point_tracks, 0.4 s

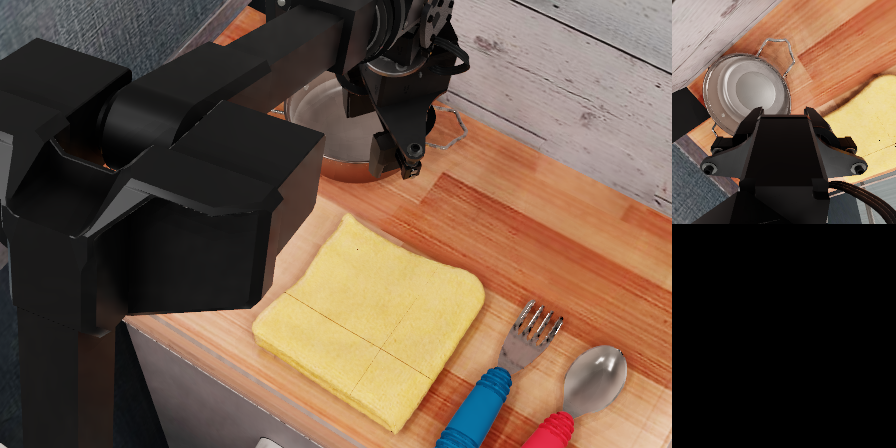R 27 -60 694, -6 41 91, 34 87 -36, 41. Camera 614, 0 -54 -84
0: (398.8, 22.7, 0.584)
1: (360.9, 91.5, 0.705)
2: (394.5, 170.3, 0.683)

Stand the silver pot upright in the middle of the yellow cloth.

0: (400.0, 53.1, 0.601)
1: (362.2, 116.5, 0.721)
2: (394.4, 193.9, 0.699)
